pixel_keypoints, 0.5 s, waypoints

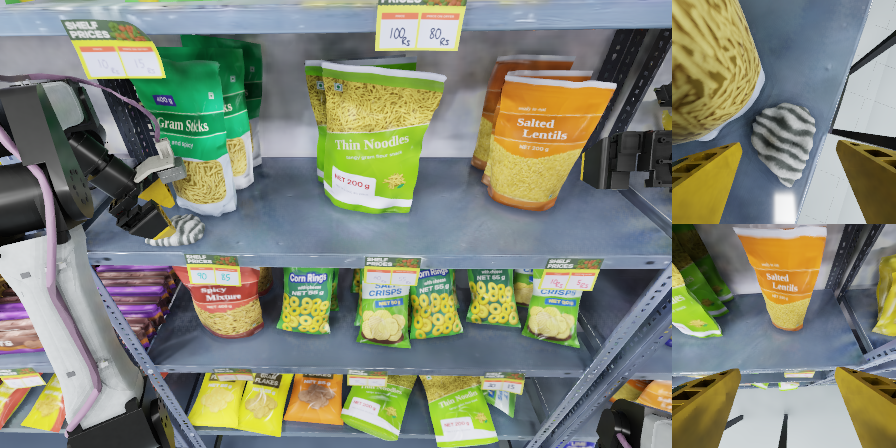R 386 -72 450, 4 -8 100, 100 3 -3, 94. L -311 -16 640, 50 56 66, 37 54 -75, 94. Camera 427, -1 -79 -62

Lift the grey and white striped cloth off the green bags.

L282451538341535541338483533
